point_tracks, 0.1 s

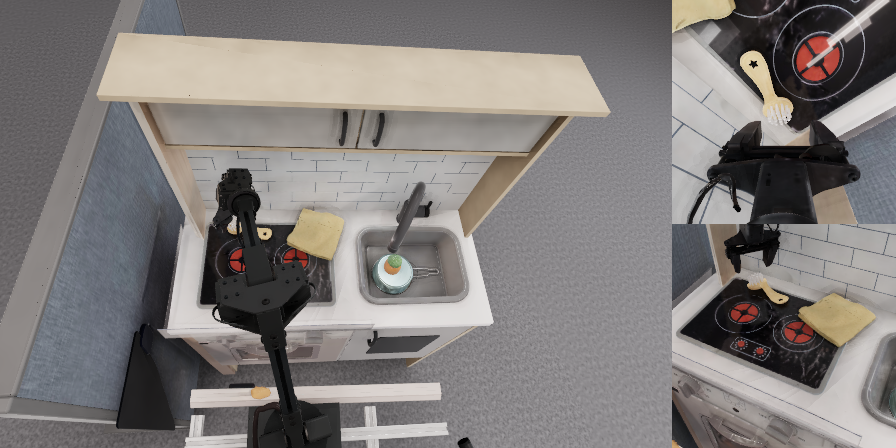R -212 -15 780, -29 37 88, -58 66 -47, 55. Camera 764, 9 -48 -87
0: (236.2, 190.0, 0.674)
1: (245.6, 204.9, 0.797)
2: (219.7, 228.7, 0.762)

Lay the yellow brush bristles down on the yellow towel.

0: (233.8, 189.6, 0.679)
1: (245.3, 203.5, 0.804)
2: (219.0, 227.7, 0.770)
